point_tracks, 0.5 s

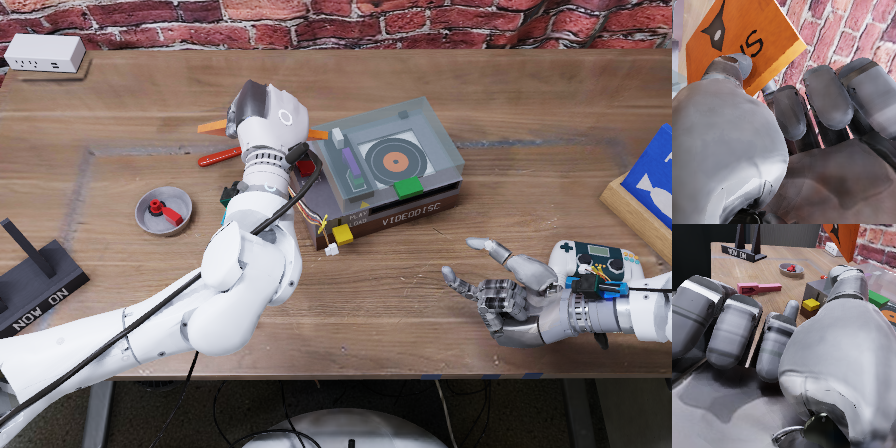R 172 48 800, -84 -55 -1, 49 -74 -47, 43, tips -63 -138 235, -60 -190 236, -28 -145 134, -8 -148 133, 10 -153 129. L -108 -134 809, -54 -12 83, 7 -99 -10, 8, tips -62 157 215, -63 174 216, -32 146 134, -10 144 129, 6 152 117. Camera 880, 0 -53 -85
0: (533.7, 306.2, 0.801)
1: (447.9, 274.7, 0.815)
2: (474.6, 242.3, 0.786)
3: (-0.063, -0.138, 0.235)
4: (-0.060, -0.190, 0.236)
5: (-0.028, -0.145, 0.134)
6: (-0.008, -0.148, 0.133)
7: (0.010, -0.153, 0.129)
10: (301.1, 126.5, 0.710)
11: (259.4, 117.8, 0.808)
12: (258.2, 138.2, 0.811)
13: (-0.062, 0.157, 0.215)
14: (-0.063, 0.174, 0.216)
15: (-0.032, 0.146, 0.134)
16: (-0.010, 0.144, 0.129)
17: (0.006, 0.152, 0.117)

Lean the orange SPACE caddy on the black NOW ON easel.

0: (534.3, 306.0, 0.800)
1: (447.9, 275.1, 0.814)
2: (475.7, 241.4, 0.784)
5: (-0.028, -0.144, 0.134)
6: (-0.008, -0.148, 0.132)
10: (185.5, 73.7, 0.720)
11: (174.5, 114.9, 0.828)
12: (179.0, 127.1, 0.824)
